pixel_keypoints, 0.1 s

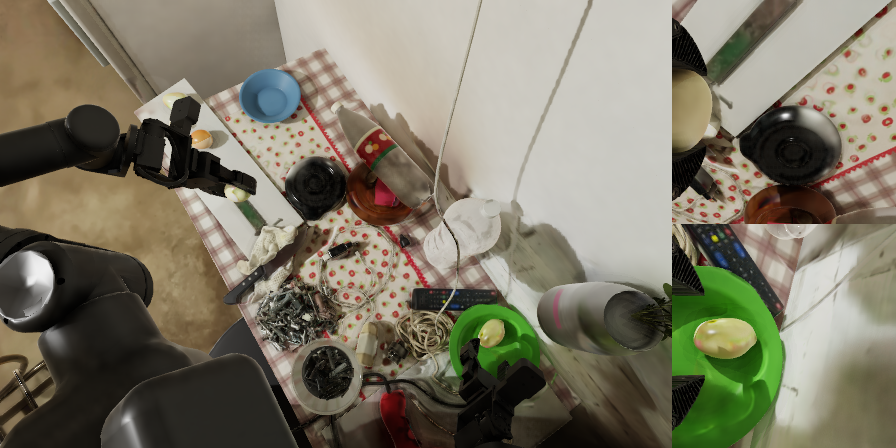R 329 281 920, 37 -28 89, 77 63 -12, 65. L -211 -75 950, 46 23 86, 89 -8 -46, 58. Camera 1063, 0 -27 -96

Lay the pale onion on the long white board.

R651733516641670516669707514 L355411509397429531382431506
